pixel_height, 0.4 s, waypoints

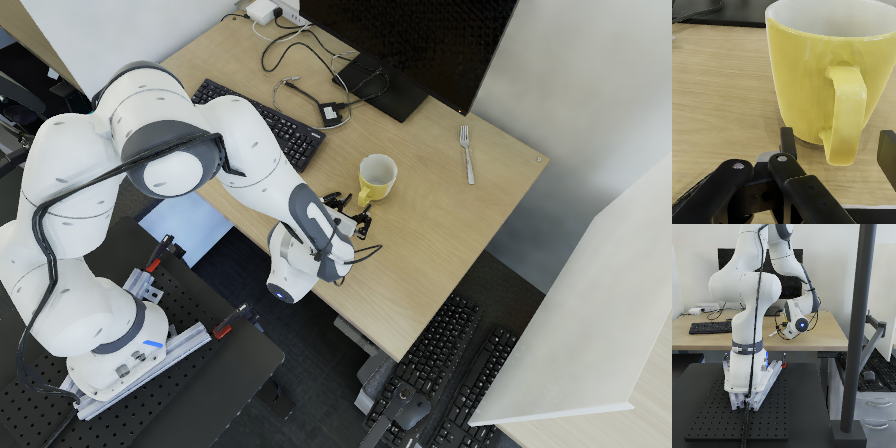R 62 974 560, 52 29 81, 84 0 -54, 52. Camera 1022, 0 89 46, 100 0 0

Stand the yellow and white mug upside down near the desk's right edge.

R360202049503500498500
